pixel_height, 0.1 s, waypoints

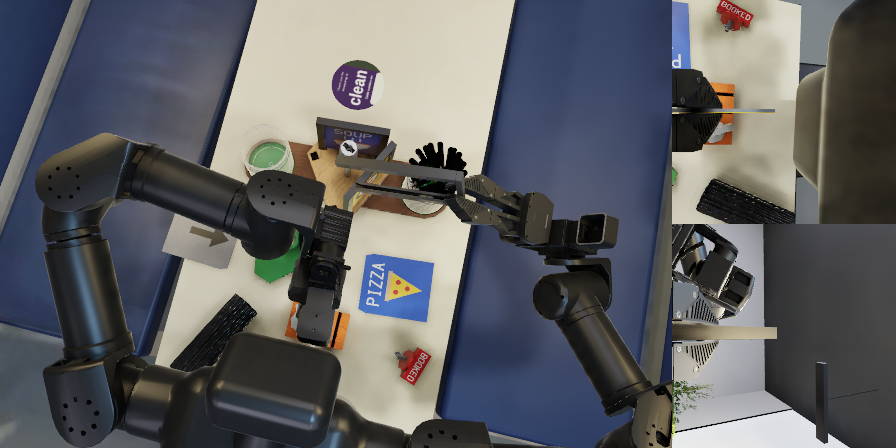R 175 833 193, -85 -50 19, 21 1 98, 14. L -42 1011 7, -6 92 -39, -98 2 19, 4. Camera 1259, -1 98 17, 100 1 0

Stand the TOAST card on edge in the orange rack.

R457193426500501499486 L316325220504504500496
